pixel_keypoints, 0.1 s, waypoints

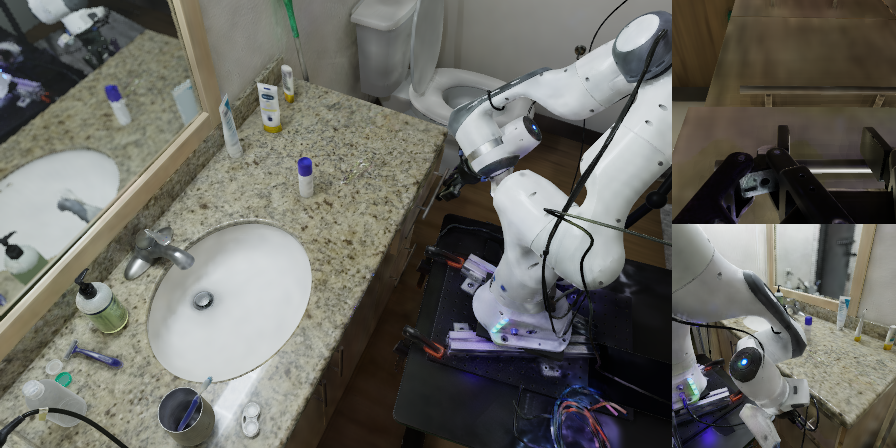R 310 -97 1419, -42 37 83, -44 72 -54, 57. Camera 1000, 0 -58 -81

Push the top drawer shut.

R622412509602426509593454511
